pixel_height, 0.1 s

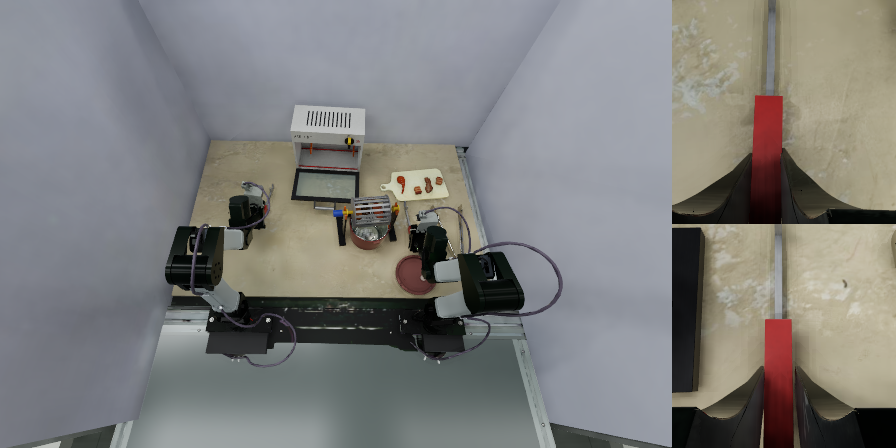R 304 952 462, -6 49 87, 100 -1 8, 18. L -261 942 536, 12 57 81, 99 1 -15, 18. Camera 979, 2 88 47, 100 -2 0

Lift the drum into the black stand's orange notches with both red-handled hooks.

R414237022499501501482 L264210041510506498482
